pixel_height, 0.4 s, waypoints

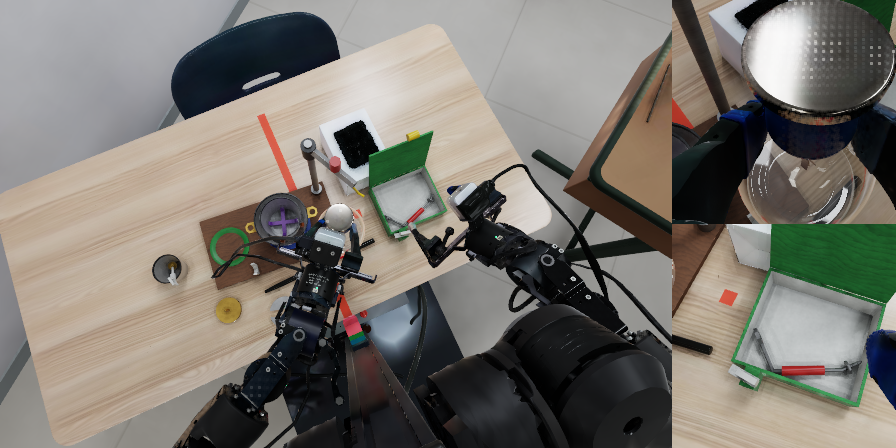R 173 580 145, -53 62 59, 74 0 67, 92. L 6 570 115, 29 37 88, 95 -1 -30, 42. Camera 770, 0 98 20, 100 0 0

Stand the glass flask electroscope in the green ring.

R433210190500500500501 L327254210498502502478
